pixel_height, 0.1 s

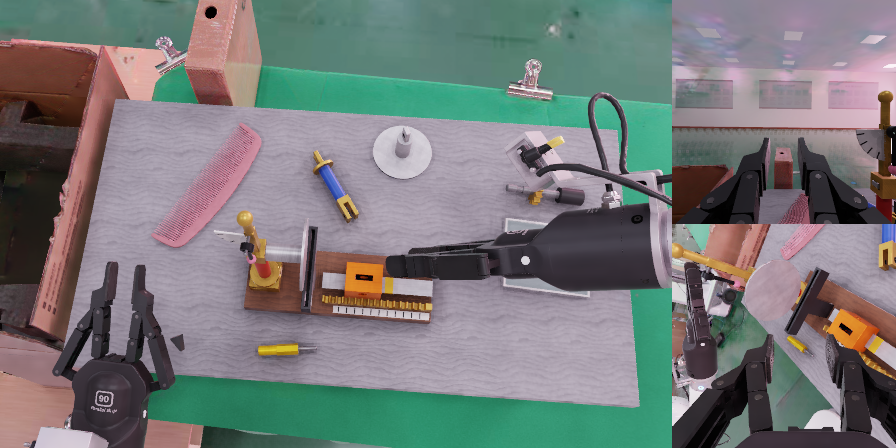R 74 661 196, -82 57 11, 56 73 40, 42. L -211 646 178, 11 -34 93, 99 -2 -12, 24. Camera 990, 0 94 34, 100 0 0

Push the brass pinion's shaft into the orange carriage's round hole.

R422256322507496490499 L090265345501500502500
